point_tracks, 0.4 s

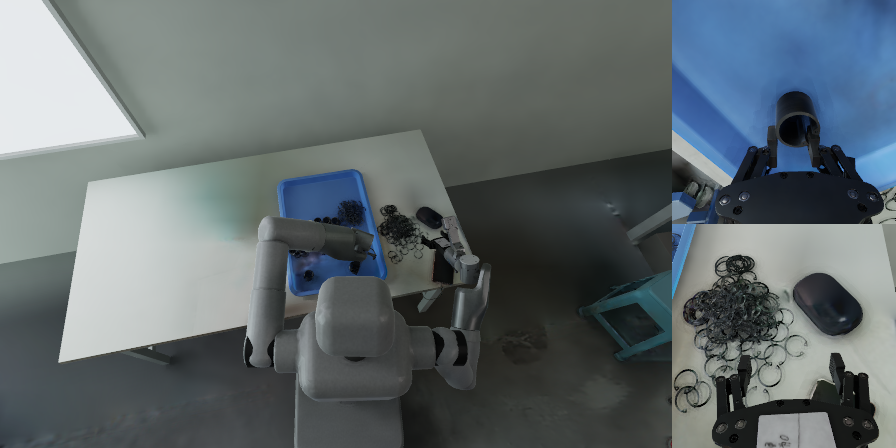R 375 47 1364, -21 -40 89, 97 -23 12, 70. L 84 171 1389, 0 47 88, 38 -82 43, 26. Camera 1336, -1 -48 -88
0: (449.1, 251.0, 1.257)
1: (422.7, 239.0, 1.359)
2: (444.5, 233.6, 1.370)
10: (359.2, 255.7, 1.283)
11: (359.5, 262.5, 1.399)
12: (355.3, 272.8, 1.379)

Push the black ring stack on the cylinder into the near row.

10: (352.5, 251.3, 1.292)
11: (354.9, 259.6, 1.406)
12: (347.8, 268.0, 1.389)
